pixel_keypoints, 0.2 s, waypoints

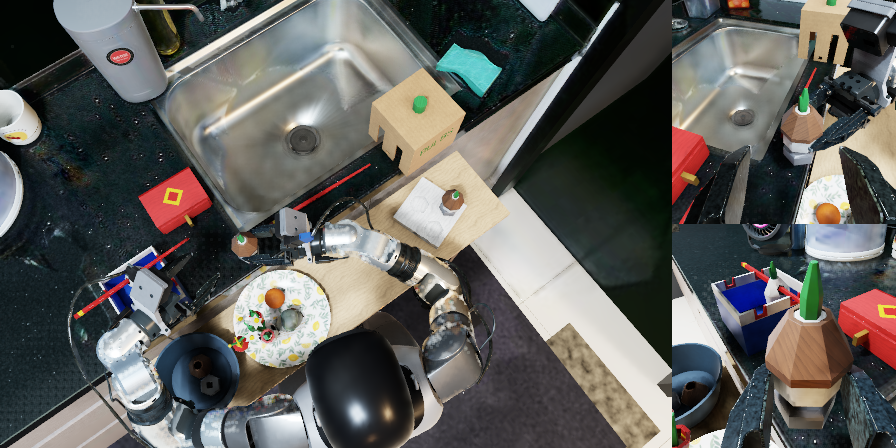R -154 40 997, -99 8 8, -5 -94 33, 38. L -217 71 908, 58 -66 49, 80 56 -19, 54. Camera 1070, 0 -30 -95

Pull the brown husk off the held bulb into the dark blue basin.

R474522496407541499407525486 L311649500384587499347546500
